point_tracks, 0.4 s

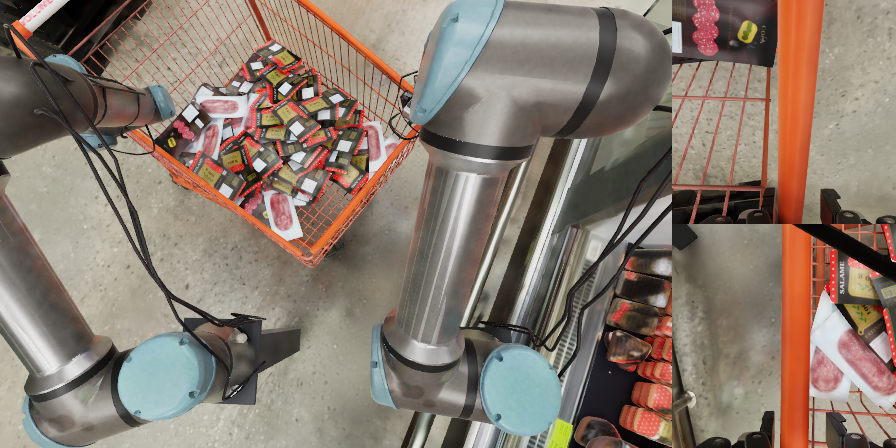R 232 -277 1015, 5 27 96, -77 -60 20, 40. L -677 -334 1023, -39 -9 91, -59 78 -18, 35. Camera 1616, -5 -26 -97
0: (427.3, 99.1, 0.899)
1: (427.9, 130.6, 1.009)
2: (410.3, 119.0, 1.021)
10: (85.8, 95.1, 0.913)
11: (88.8, 112.3, 1.018)
12: (102.7, 98.2, 1.028)

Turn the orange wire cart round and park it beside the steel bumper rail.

0: (427.5, 99.0, 0.899)
1: (430.9, 132.5, 1.007)
2: (407.0, 116.6, 1.023)
10: (85.1, 95.0, 0.911)
11: (85.1, 115.3, 1.013)
12: (105.2, 94.9, 1.028)
